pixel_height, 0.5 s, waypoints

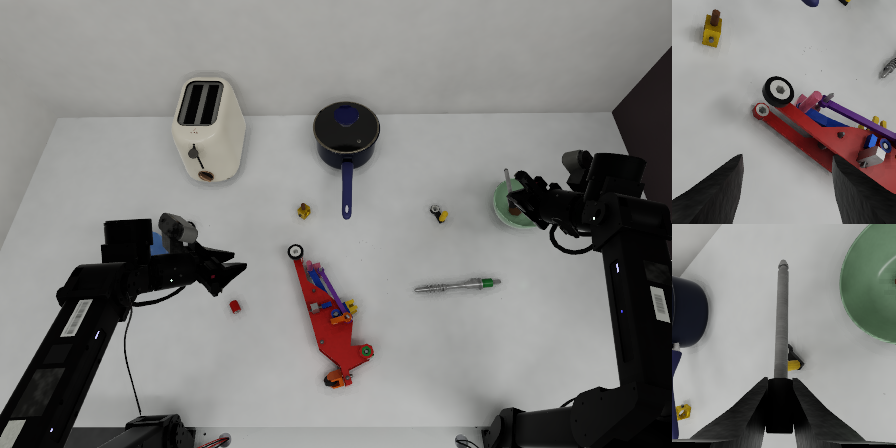R 330 626 360, -32 74 60, 72 60 -36, 14. L -192 653 246, 72 59 36, 66 -44 -61, 45. Camera 805, -1 90 44, 100 1 0

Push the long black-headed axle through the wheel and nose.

R411198239449513553486 L235262152500500500501
